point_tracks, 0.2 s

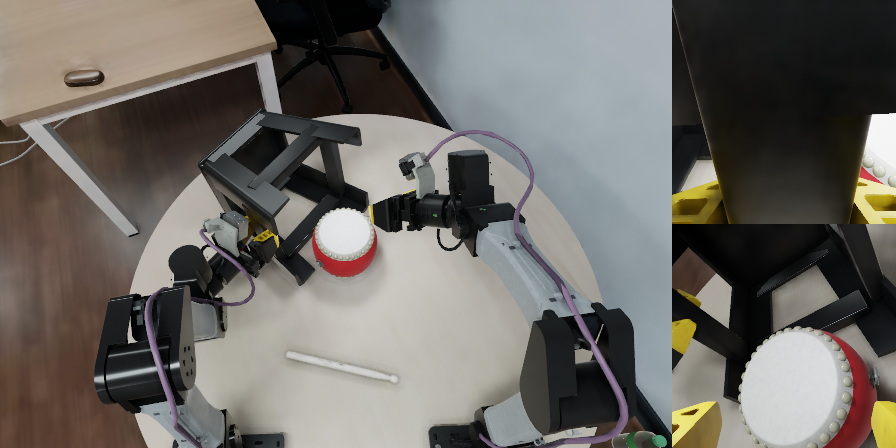R 93 -33 818, -74 -9 67, 67 -24 70, 67. L -143 6 866, 60 -66 45, 79 42 -44, 40. Camera 889, -2 -50 -87
0: (443.2, 211.2, 0.738)
1: (371.5, 211.8, 0.787)
2: (398.9, 201.8, 0.849)
10: (221.0, 269.6, 0.813)
11: (275.3, 233.4, 0.853)
12: (253.6, 220.6, 0.879)

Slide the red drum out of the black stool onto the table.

0: (419.6, 206.9, 0.737)
1: (356.5, 225.0, 0.804)
2: (384.4, 203.1, 0.855)
10: (217.4, 268.5, 0.813)
11: (261.9, 226.2, 0.866)
12: (254.3, 222.3, 0.874)
